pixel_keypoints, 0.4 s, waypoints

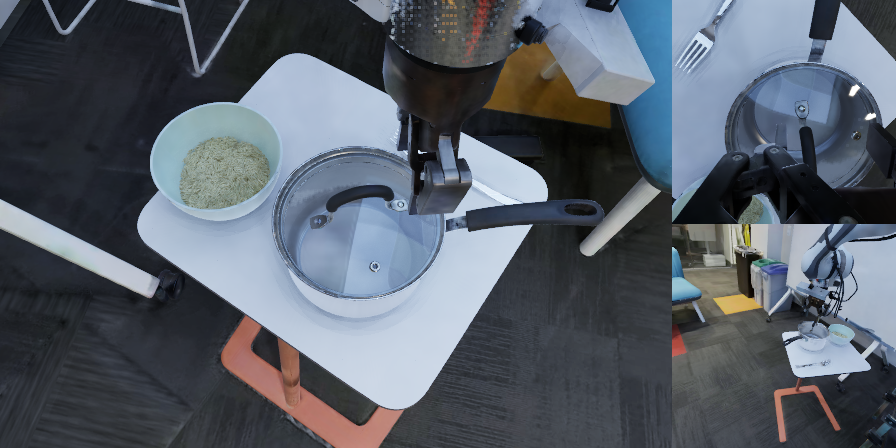R 68 -43 454, 0 46 89, 10 88 -46, 58. Camera 571, 0 -46 -89

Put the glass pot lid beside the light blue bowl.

R551245458532352467549459472
